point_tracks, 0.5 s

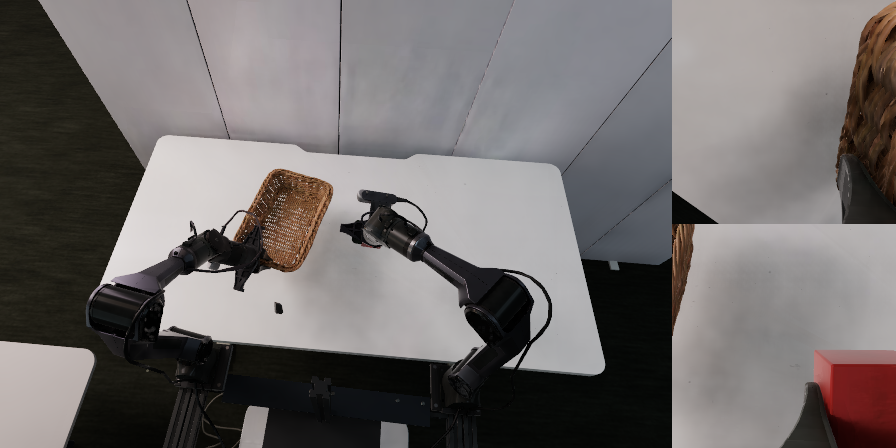R 92 29 1025, 0 12 99, 99 15 -2, 49. L -183 100 1067, 42 25 87, 30 -95 13, 12. Camera 1116, 1 -50 -87
0: (377.8, 230.5, 0.906)
1: (359.0, 233.7, 1.026)
2: (386.6, 237.9, 1.024)
10: (236.3, 254.0, 0.963)
11: (267.6, 256.7, 1.069)
12: (263.6, 268.6, 1.065)

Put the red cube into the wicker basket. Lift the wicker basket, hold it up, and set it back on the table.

0: (354.2, 220.5, 0.929)
1: (340.8, 223.6, 1.046)
2: (351.6, 222.7, 1.050)
10: (233.2, 260.4, 0.958)
11: (264.0, 265.4, 1.064)
12: (261.5, 272.9, 1.061)
